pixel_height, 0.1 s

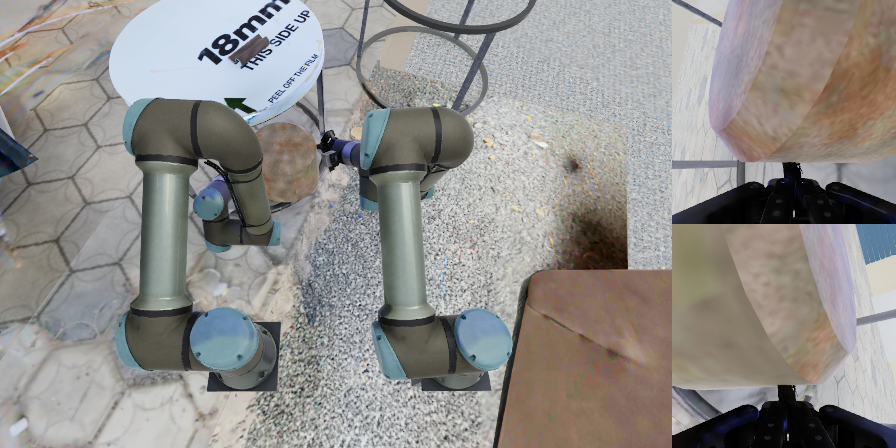R -40 1036 854, -59 53 61, -17 -82 55, 0. L -291 1042 771, 12 54 83, 18 81 -56, 0. Camera 1236, 1 88 47, 100 -2 0

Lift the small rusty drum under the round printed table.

R313145202500498501501 L242162200501501500501
